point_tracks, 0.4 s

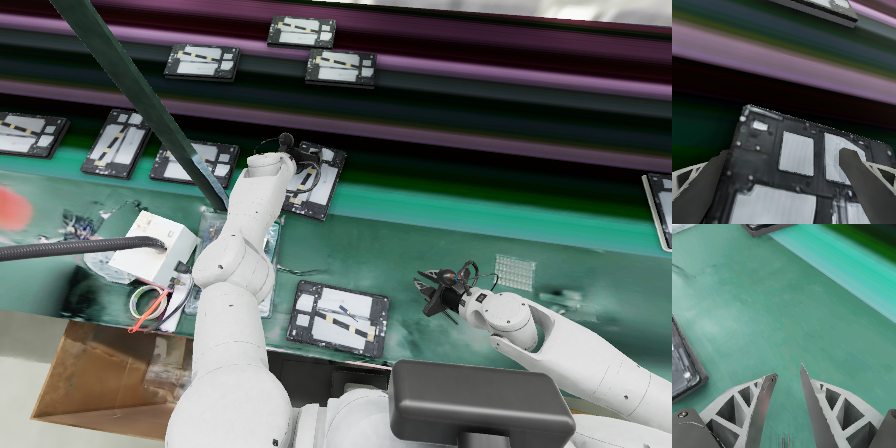R 211 135 854, -47 -21 86, 74 -62 26, 24. L -88 -219 1038, 32 -39 87, 94 1 -34, 82. Camera 900, 0 -39 -92
0: (455.1, 295.0, 0.751)
1: (412.7, 282.5, 0.848)
2: (424.3, 271.2, 0.860)
10: (290.7, 162.0, 0.934)
11: (322.9, 152.3, 1.020)
12: (292.9, 154.3, 1.055)

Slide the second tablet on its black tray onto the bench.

0: (493.0, 328.5, 0.725)
1: (443.8, 314.7, 0.822)
2: (457.5, 299.8, 0.837)
10: (306.0, 165.9, 0.928)
11: (342.9, 163.3, 1.003)
12: (314.5, 158.0, 1.049)
